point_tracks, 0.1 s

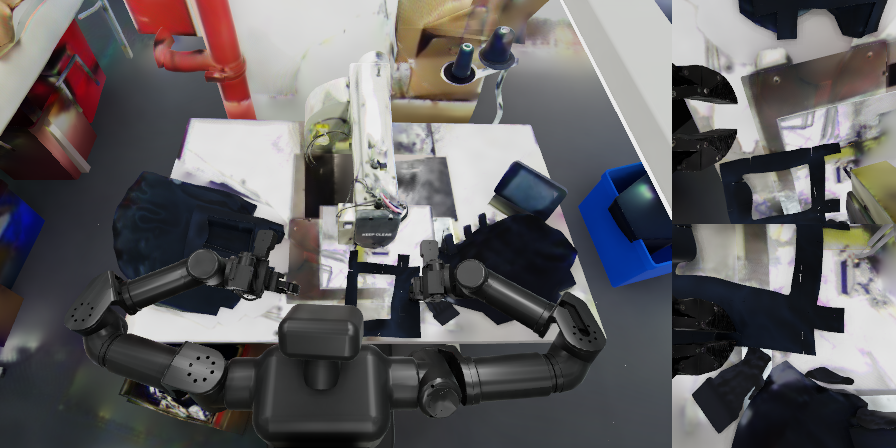R 256 232 1243, -2 36 93, 100 5 1, 9. L -136 197 1167, 38 32 87, 91 4 -41, 30. Camera 1260, 0 -51 -86
0: (425.4, 289.0, 1.132)
1: (411.9, 296.6, 1.243)
2: (421.0, 297.1, 1.243)
10: (269.2, 282.3, 1.063)
11: (297.6, 290.9, 1.157)
12: (283.2, 289.0, 1.177)

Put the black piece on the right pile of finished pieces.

0: (428.1, 289.2, 1.116)
1: (415.4, 296.0, 1.229)
2: (421.7, 296.2, 1.229)
10: (269.2, 282.1, 1.063)
11: (297.6, 290.8, 1.157)
12: (283.2, 288.9, 1.177)
